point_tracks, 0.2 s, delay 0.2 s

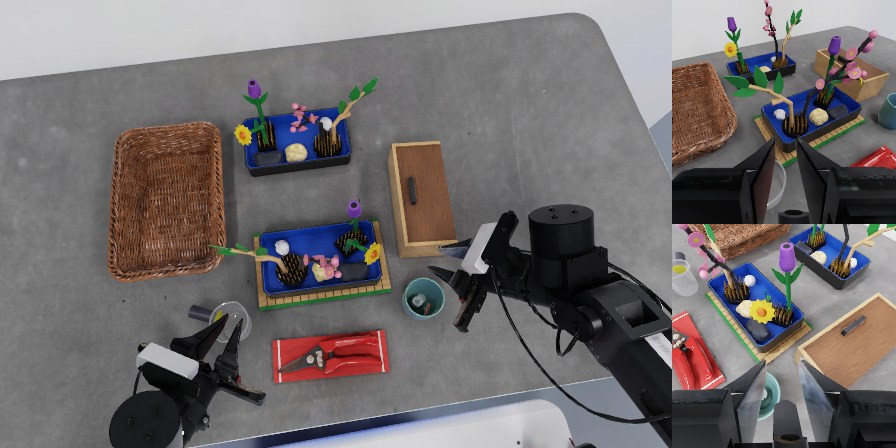R 149 51 614, -62 -11 78, 52 -80 30, 29. L -142 137 586, 32 -63 70, 93 34 -13, 19. Camera 743, 0 -36 -93
0: (520.3, 277.4, 0.521)
1: (432.4, 274.3, 0.607)
2: (447.8, 245.9, 0.621)
10: (180.8, 406.9, 0.502)
11: (244.6, 330.0, 0.584)
12: (218.6, 319.5, 0.589)

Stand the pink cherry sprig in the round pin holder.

done
